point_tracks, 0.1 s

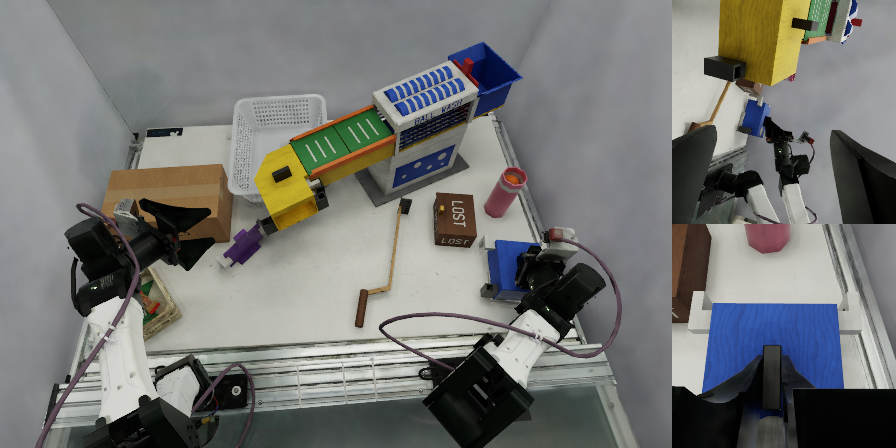R 434 80 913, 10 -62 78, 99 9 -6, 12. L -260 7 780, 56 -55 62, 14 -68 -72, 82. Camera 932, -1 -51 -86
0: (539.9, 298.5, 0.819)
1: (517.3, 258.0, 0.914)
2: (531.5, 259.3, 0.912)
10: (152.2, 264.8, 0.705)
11: (201.2, 209.3, 0.744)
12: (206.5, 244.3, 0.817)

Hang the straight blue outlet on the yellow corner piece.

0: (548.0, 294.9, 0.792)
1: (526.9, 253.3, 0.885)
2: (536.0, 254.2, 0.884)
10: (152.3, 264.9, 0.705)
11: (201.2, 209.1, 0.743)
12: (206.6, 244.6, 0.817)
